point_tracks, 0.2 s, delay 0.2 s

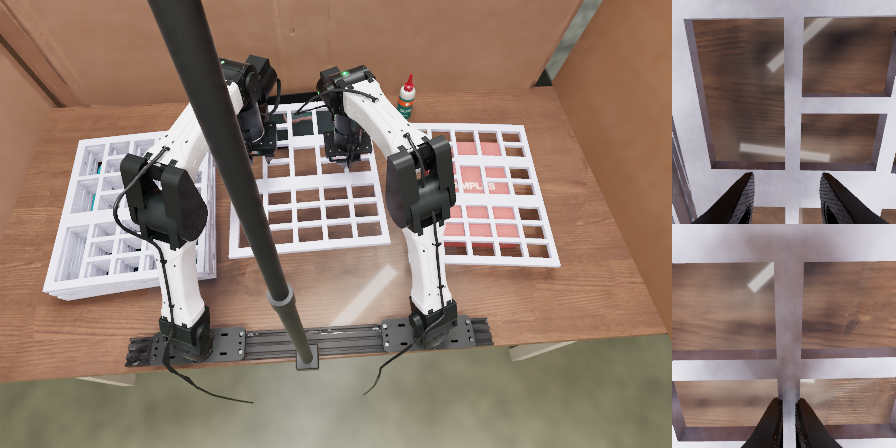R 24 -144 898, 1 43 90, 100 -9 3, 9. L -174 -147 856, 0 41 91, 100 -7 3, 35. Camera 873, -1 -47 -88
0: (346.9, 131.6, 0.790)
1: (340.2, 164.7, 0.898)
2: (352.1, 163.7, 0.899)
10: (248.5, 125.6, 0.747)
11: (271.8, 158.9, 0.857)
12: (247.8, 160.4, 0.855)

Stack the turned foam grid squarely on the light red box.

0: (377.9, 132.4, 0.789)
1: (369.4, 164.9, 0.897)
2: (377.7, 164.3, 0.898)
10: (216.5, 128.4, 0.742)
11: (243.9, 161.5, 0.852)
12: (219.8, 163.2, 0.850)
